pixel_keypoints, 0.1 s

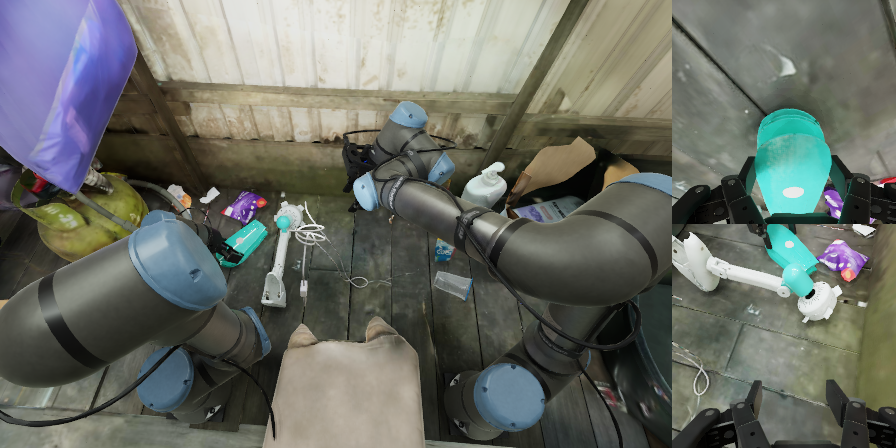R 39 -68 994, -44 56 71, -20 -83 53, 67. L -314 76 1058, 24 24 94, -76 -55 34, 75. Camera 983, -1 -52 -86

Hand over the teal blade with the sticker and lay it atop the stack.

R535423500517481502510449498 L374527502392530496404546508
